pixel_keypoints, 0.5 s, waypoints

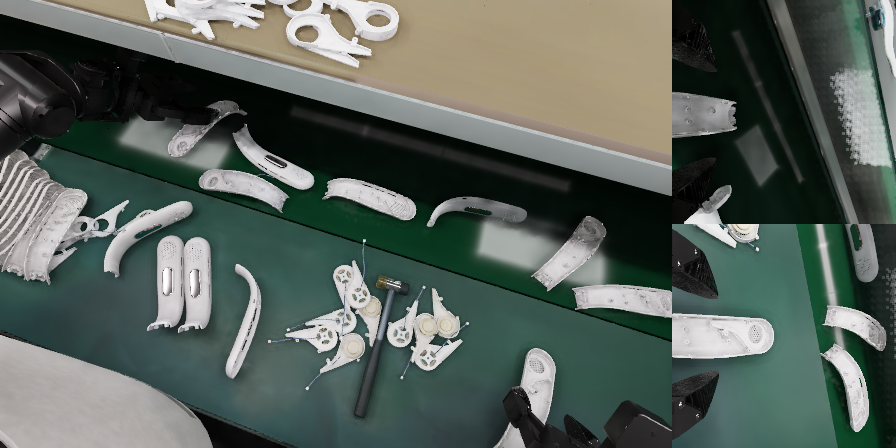R 325 283 622, 28 -13 95, 86 48 -18, 73. L -282 -272 870, 58 -20 79, 66 69 -30, 85. Camera 759, 0 -40 -91

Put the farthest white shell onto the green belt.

R715849551675743534725789542 L323312500388340499359294501
